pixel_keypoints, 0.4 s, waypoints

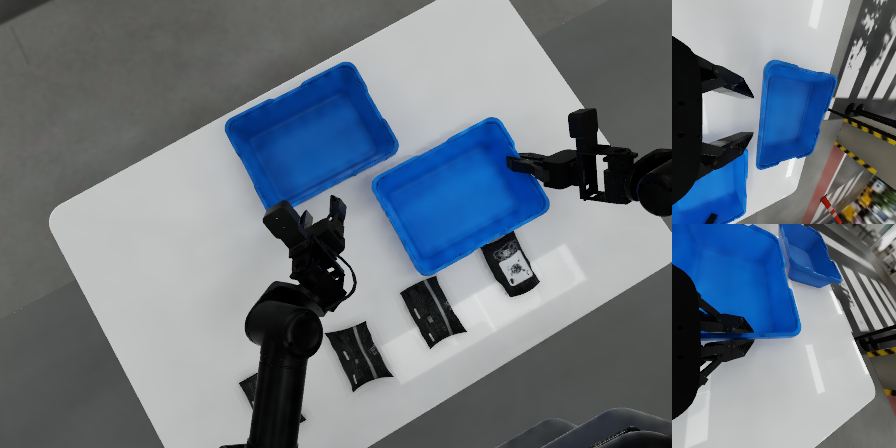R 386 -141 1154, -53 -23 81, 82 -38 43, 11. L -29 -36 1060, 2 -54 84, 82 -47 -32, 59. Camera 1167, 0 -15 -99

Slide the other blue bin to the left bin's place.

R721417500671407502676402498 L414485517439426517407456517
